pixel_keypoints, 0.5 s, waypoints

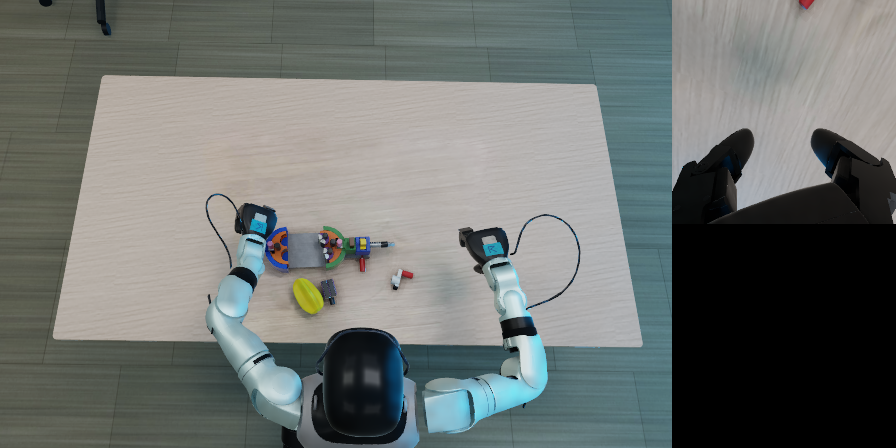R 316 75 1084, -2 29 96, -41 -88 25, 48, tips -13 53 128, -13 109 126, -47 42 56. L -205 8 1168, -31 13 94, 46 -85 27, 27, tips 11 61 127, 11 96 129, 46 40 54. Camera 1200, 1 -30 -95

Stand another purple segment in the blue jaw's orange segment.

R650528500641568499625526501t500500500m500500500 L426499521423495520413521518t500501500
